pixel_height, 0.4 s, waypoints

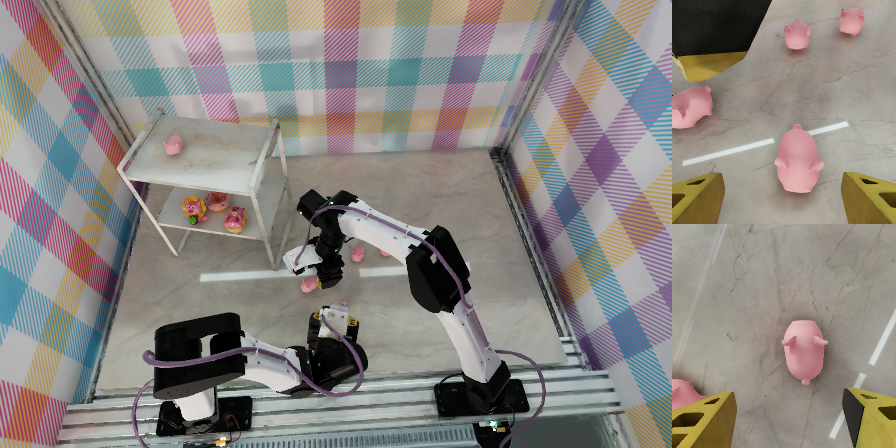R -50 902 459, -29 94 -19, -48 4 88, 57. L -1 920 351, 17 45 88, 98 2 -20, 58. Camera 977, 0 83 56, 100 0 0

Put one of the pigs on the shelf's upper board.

R358259119502572501501 L342313035500500500499
